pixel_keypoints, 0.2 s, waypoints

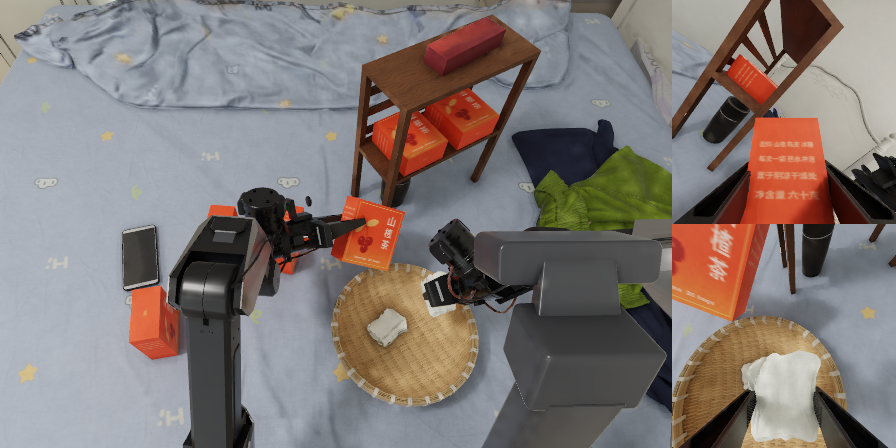R 186 123 775, -24 29 93, 93 -20 30, 43. L 30 -8 794, 90 -25 35, 40 16 -90, 49. Camera 876, 2 -53 -85

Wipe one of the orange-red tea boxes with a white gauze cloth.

R651585461602589476611587460 L472531489536506513530503465
